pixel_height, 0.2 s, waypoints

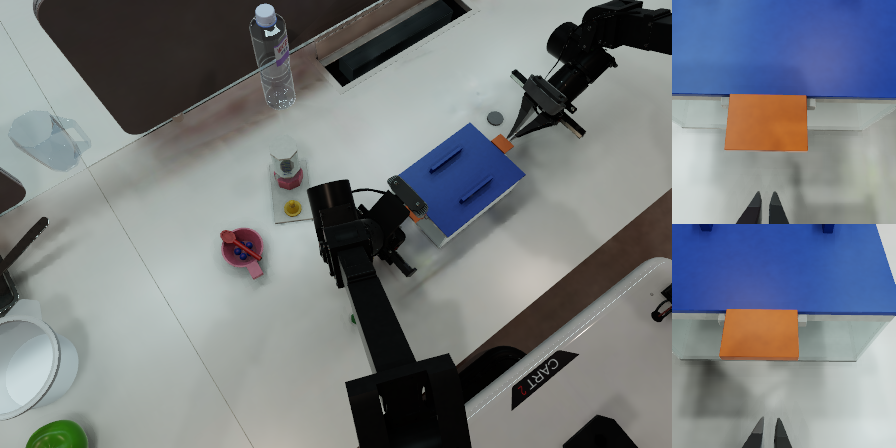R 339 724 468, -64 60 -48, -61 -1 80, 5. L 103 718 276, 55 72 43, 63 -2 -78, 5. Camera 772, 0 93 37, 100 0 0

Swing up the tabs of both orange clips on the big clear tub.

R516134058498498503498 L396226059503501499499
